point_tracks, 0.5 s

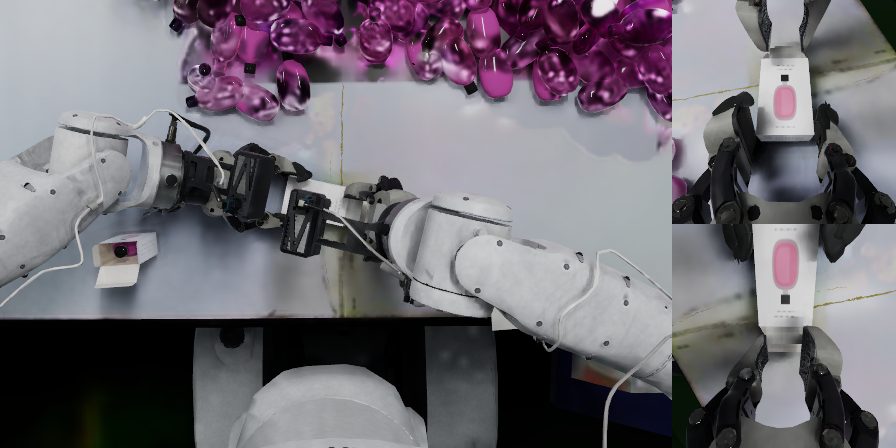R 29 -15 831, -36 -17 92, 19 -98 -11, 30. L -49 -34 839, 90 14 41, -20 97 12, 51. Camera 863, -1 12 -99
0: (403.5, 228.6, 0.721)
1: (355.7, 231.5, 0.834)
2: (363.7, 191.3, 0.829)
10: (201.2, 181.3, 0.790)
11: (291.0, 224.6, 0.843)
12: (302.0, 168.8, 0.835)

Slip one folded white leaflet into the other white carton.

0: (403.8, 228.8, 0.722)
1: (354.4, 236.7, 0.835)
2: (364.7, 185.2, 0.828)
10: (201.2, 181.4, 0.790)
11: (291.3, 223.5, 0.843)
12: (301.8, 170.5, 0.835)
